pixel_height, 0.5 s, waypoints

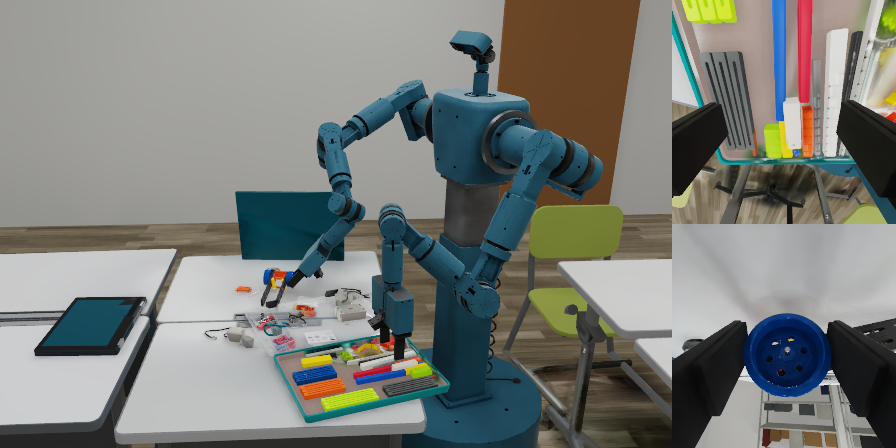R -128 834 1791, -63 77 11, -17 0 -99, 48. L 131 786 1319, 2 100 0, -34 0 94, 72. Camera 876, 0 34 94, 100 0 0

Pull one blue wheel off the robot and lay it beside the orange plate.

R295268088501500501458 L392346090
